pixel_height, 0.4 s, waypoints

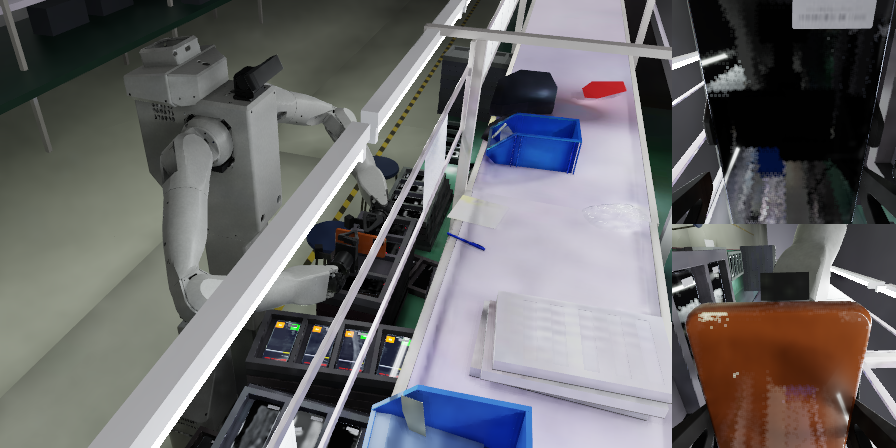R 59 1130 1546, 35 1 94, 2 -100 0, 78. L 98 1125 1546, -35 0 -94, 0 100 1, 89. Camera 1603, 0 56 83, 100 0 0

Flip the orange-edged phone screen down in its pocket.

R354245457463498515486 L371232460537499486501
